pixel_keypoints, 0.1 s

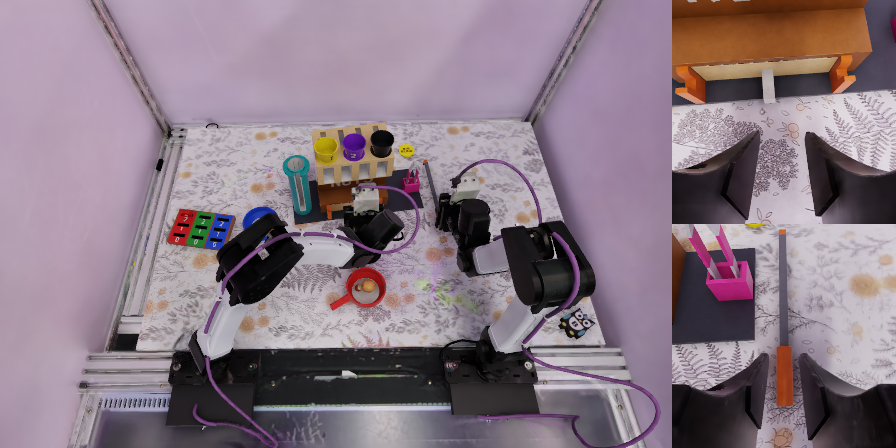R 286 -46 1068, -9 -63 77, 100 -8 5, 29. L 69 -1 1070, -2 -50 87, 100 -7 -2, 39. Camera 967, -2 -50 -86

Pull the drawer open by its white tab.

R622518500597475500617473500 L530527505532488503513491501
